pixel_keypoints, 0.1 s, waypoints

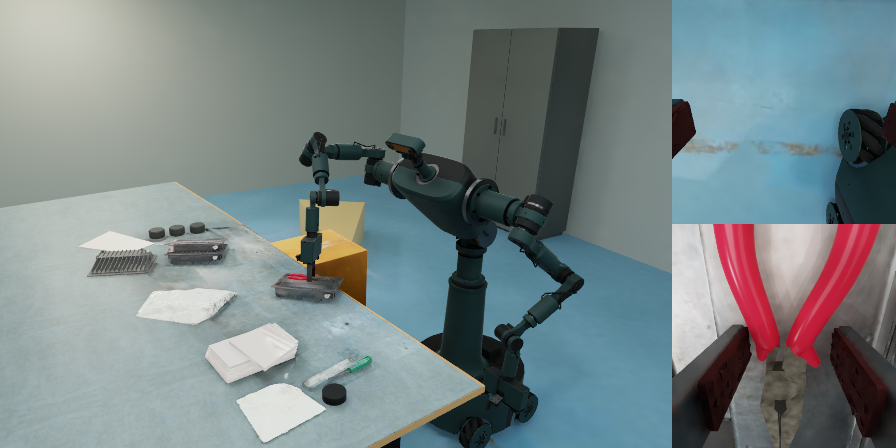R -89 184 1784, -3 98 19, 18 -18 97, 37. L 570 664 1767, -10 95 28, -59 -28 76, 86. Base. Camera 826, 0 -94 -34

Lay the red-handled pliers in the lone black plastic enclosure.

R476529501474580510476578490 L669739500650771500675796500 B500500500
